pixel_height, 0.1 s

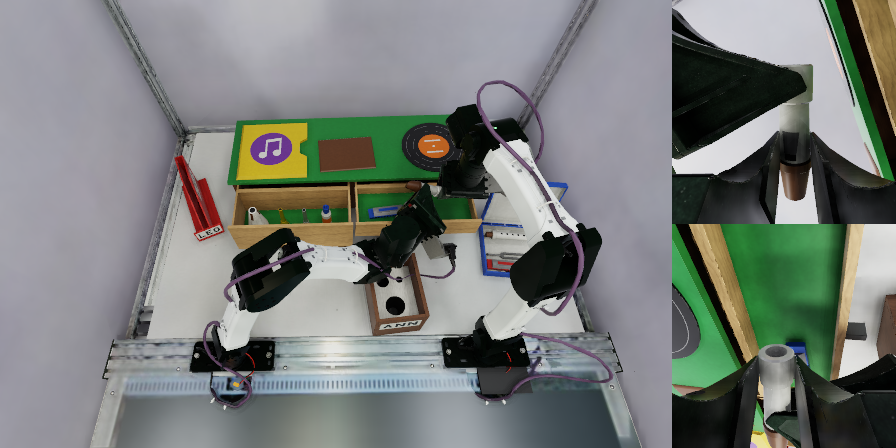R 242 746 514, 8 98 20, -10 21 -97, 27. L 194 739 507, 61 7 79, -35 92 19, 23. Camera 956, -2 87 50, 100 2 0

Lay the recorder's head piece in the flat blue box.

R444191210500500500473 L425192218500500500492
